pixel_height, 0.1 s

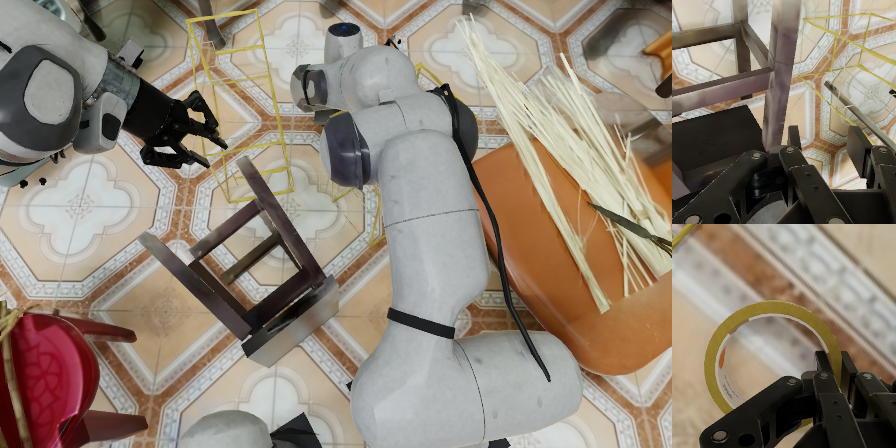R 13 1036 681, 0 99 -15, -100 1 9, 11. L -207 623 381, 50 87 2, 71 -42 56, 39. Camera 1058, 0 93 37, 100 0 0

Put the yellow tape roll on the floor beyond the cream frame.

R340137022500501501489 L211152436500500500501
